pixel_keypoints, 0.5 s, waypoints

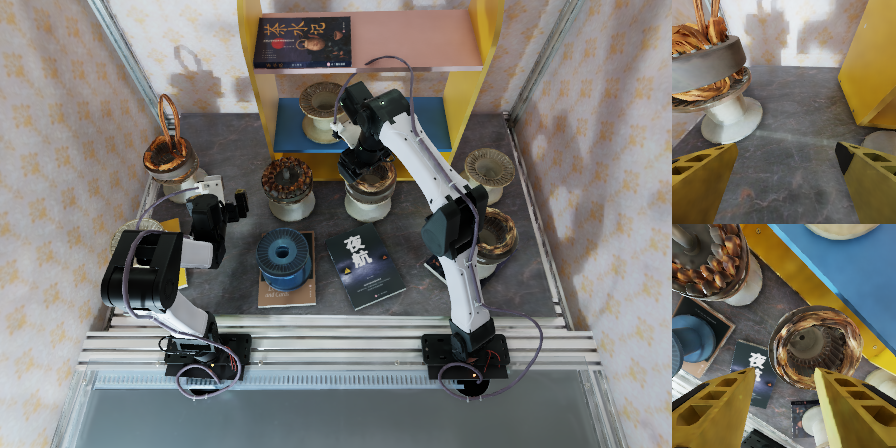R 59 -133 926, -13 32 94, 77 -57 30, 56. L -315 -78 1032, -14 -62 78, 99 -13 7, 93. Camera 949, -1 -48 -87

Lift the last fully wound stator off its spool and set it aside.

R529400546508448539532422541 L380498500406454500364461500
